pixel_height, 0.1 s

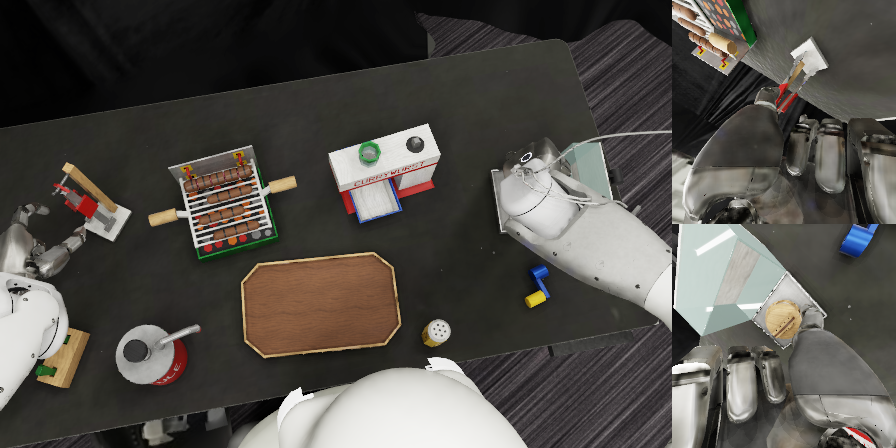R 351 996 378, 50 86 3, 5 0 -100, 89, tips -55 -51 201, -53 -155 200, -17 -80 100, 3 -81 93, 21 -87 83. L -451 945 292, 30 77 57, -88 0 47, 58, tips -41 70 201, -41 141 201, -12 80 100, 8 81 93, 26 87 83. Camera 1070, 0 95 30, 100 0 0

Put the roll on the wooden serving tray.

R532193055500498500502t500499500i500500500 L062226125500500500499t500500500i500500500m500500500
